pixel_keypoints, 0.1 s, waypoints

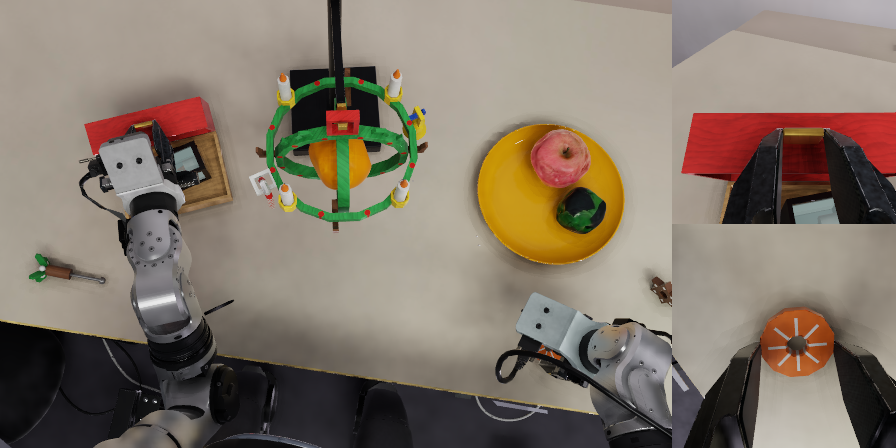R 273 155 799, -16 14 98, 50 -84 20, 40. L -223 -108 745, -24 -84 49, 97 -25 5, 22. Camera 828, 0 -24 -97

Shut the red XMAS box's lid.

R770691500712694505718674495 L321495502328363504297375504
